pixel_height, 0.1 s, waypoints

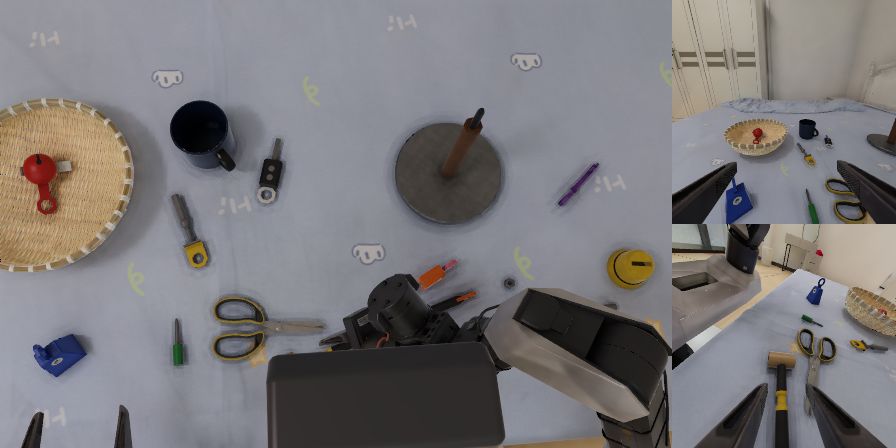R -6 940 31, -73 68 -7, -33 -26 91, 38. L -299 782 -49, -7 29 95, 100 -2 8, 94. Camera 1002, 0 97 23, 100 0 0

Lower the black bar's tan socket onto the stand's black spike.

R328358057499499500499
